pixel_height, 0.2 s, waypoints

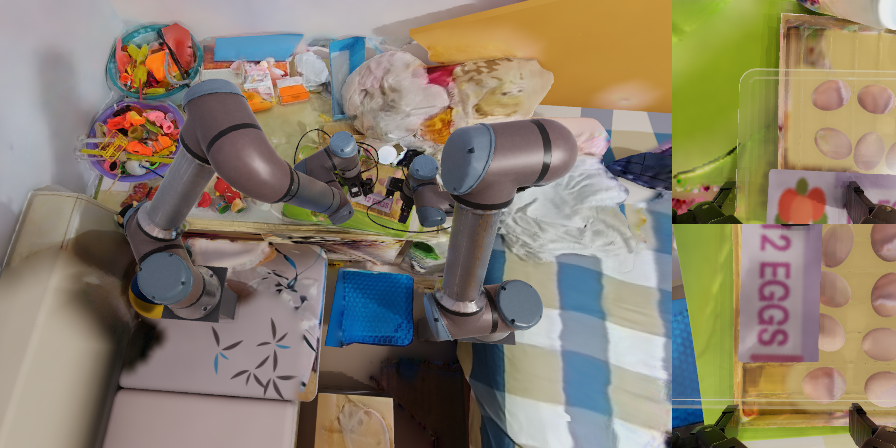R 256 1229 502, 1 100 0, 32 0 95, 88. L 76 1218 558, 16 99 -5, 95 -16 -27, 87. Camera 1295, 1 94 34, 100 -1 0

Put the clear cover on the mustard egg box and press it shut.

R398211070500498501500 L349195082500500499501
